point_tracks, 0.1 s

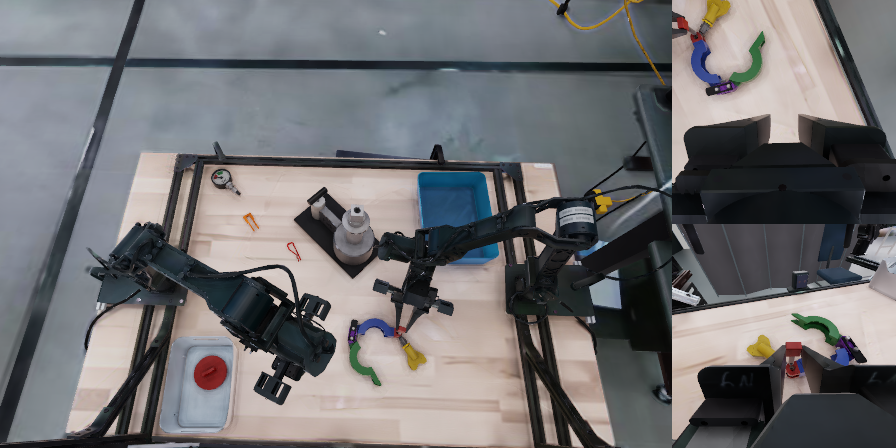R 154 235 948, -28 95 12, -95 -29 13, 16. L -47 246 753, 31 55 78, -43 81 -40, 22. Camera 1031, 1 -42 -91
0: (418.6, 277.3, 0.933)
1: (410.4, 328.7, 0.946)
2: (395.2, 323.6, 0.950)
10: (283.4, 336.9, 0.660)
11: (305.0, 369.7, 0.745)
12: (315.5, 348.2, 0.762)

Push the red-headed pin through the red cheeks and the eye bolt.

0: (417.4, 277.6, 0.938)
1: (405.8, 327.7, 0.952)
2: (397.5, 324.8, 0.954)
10: (283.4, 337.1, 0.660)
11: (304.9, 369.8, 0.745)
12: (315.5, 348.2, 0.762)
